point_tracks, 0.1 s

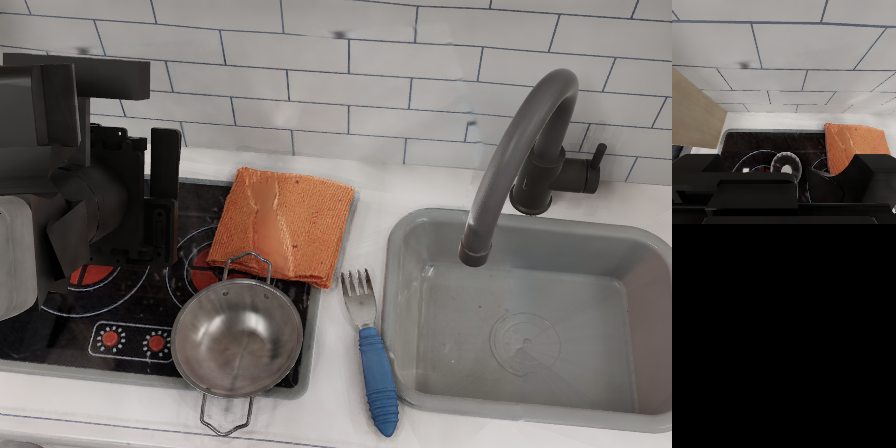R -171 7 676, 7 -20 98, 100 8 -6, 64. Camera 586, 0 -56 -83
0: (71.6, 268.9, 0.558)
1: (78.3, 228.3, 0.678)
2: (178.4, 236.2, 0.673)

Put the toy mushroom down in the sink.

0: (74.7, 258.2, 0.558)
1: (80.5, 217.0, 0.677)
2: (180.3, 224.0, 0.673)
